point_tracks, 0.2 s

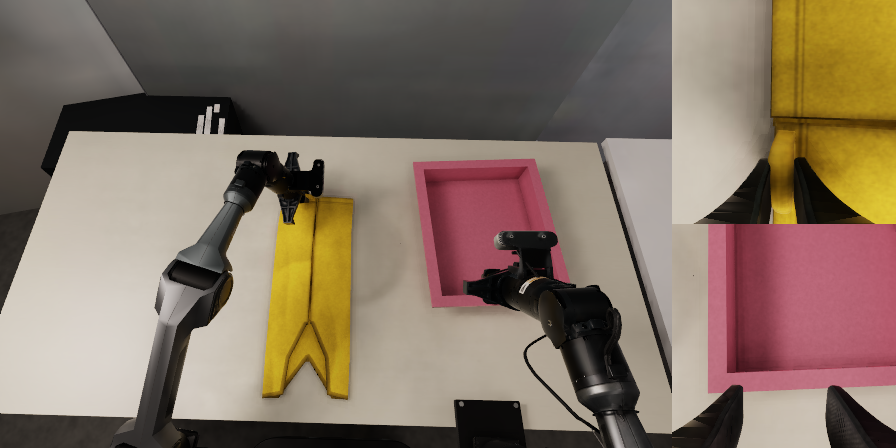R 280 96 701, 2 -2 100, 100 3 -2, 44. L -77 -66 989, 31 20 93, -5 98 -20, 12. Camera 887, 0 -43 -90
0: (533.8, 294.2, 0.581)
1: (482.2, 280.2, 0.701)
2: (520.5, 281.4, 0.700)
10: (282.2, 181.4, 0.877)
11: (303.5, 202.9, 0.986)
12: (304.4, 190.0, 0.992)

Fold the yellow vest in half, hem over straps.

0: (533.7, 294.2, 0.581)
1: (482.0, 280.3, 0.702)
2: (520.5, 281.4, 0.700)
10: (281.6, 181.3, 0.874)
11: (303.0, 200.3, 0.984)
12: (303.5, 192.1, 0.988)
